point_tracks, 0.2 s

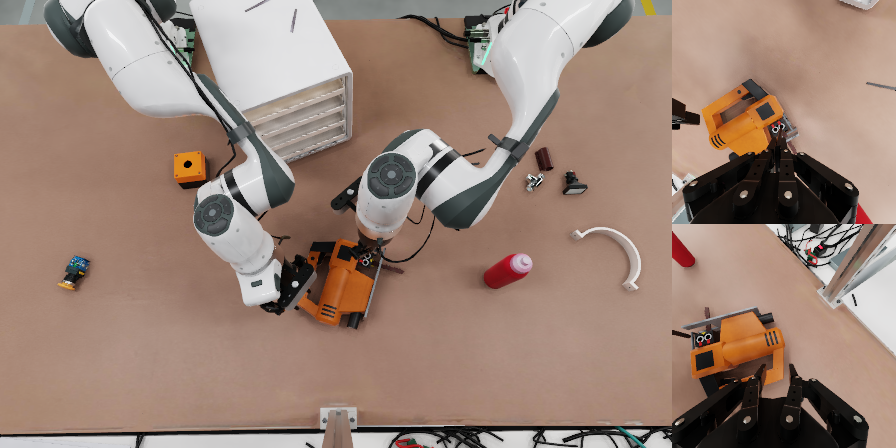R -83 165 903, 32 51 80, -57 78 -27, 40. L 80 50 900, 1 33 94, 74 -64 22, 10. Camera 1010, -1 -34 -94
0: (276.0, 275.3, 0.808)
1: (307.2, 286.3, 0.912)
2: (291.4, 308.3, 0.895)
10: (376.3, 229.0, 0.787)
11: (376.3, 241.7, 0.904)
12: (366.8, 250.4, 0.897)

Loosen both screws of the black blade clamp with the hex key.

0: (275.1, 274.5, 0.809)
1: (306.3, 285.4, 0.913)
2: (290.5, 307.4, 0.897)
10: (376.3, 229.1, 0.787)
11: (374.8, 243.2, 0.902)
12: (368.4, 249.0, 0.898)
